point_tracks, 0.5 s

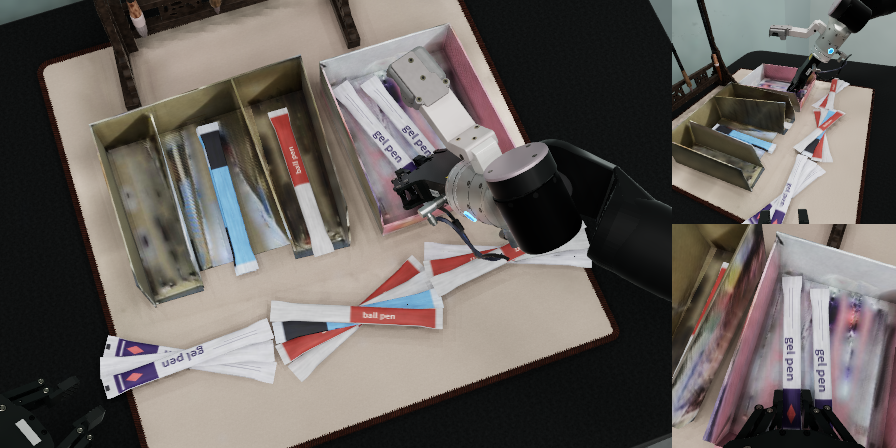R 83 -58 1048, -32 -14 94, 81 -56 19, 17. L -224 157 848, 64 -42 64, 69 68 -25, 28. Camera 1000, 0 -33 -95
0: (462.1, 182.1, 0.936)
1: (399.0, 180.0, 1.045)
2: (426.4, 161.0, 1.052)
10: (-43.7, 485.1, 0.772)
11: (96.6, 423.8, 0.842)
12: (62.3, 383.8, 0.854)

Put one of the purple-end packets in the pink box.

0: (460.7, 184.9, 0.942)
1: (393.8, 185.9, 1.050)
2: (428.9, 161.2, 1.059)
10: (-43.9, 484.8, 0.771)
11: (96.4, 423.5, 0.842)
12: (62.2, 383.6, 0.854)
